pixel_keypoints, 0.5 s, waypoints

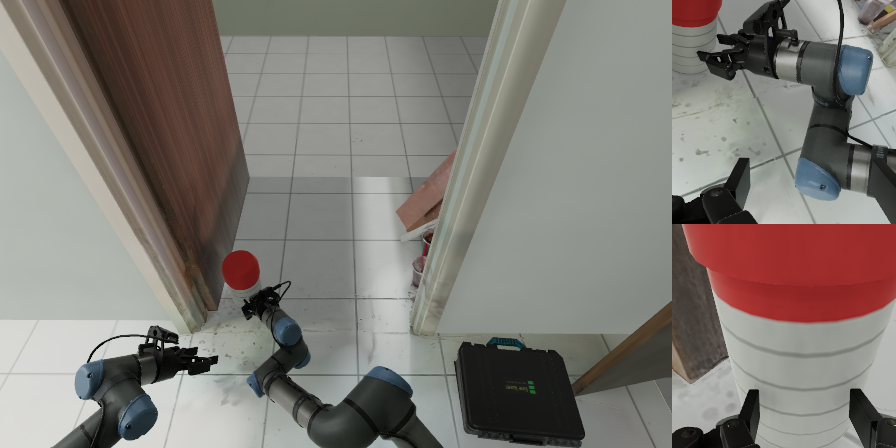R -307 274 1489, -53 -21 82, 80 -45 40, 61. L -355 359 1095, 53 10 84, 83 11 -54, 79. Camera 1373, 0 -67 -74

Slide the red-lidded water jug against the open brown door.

R423606531404596532420582528 L333708500385704498359686502
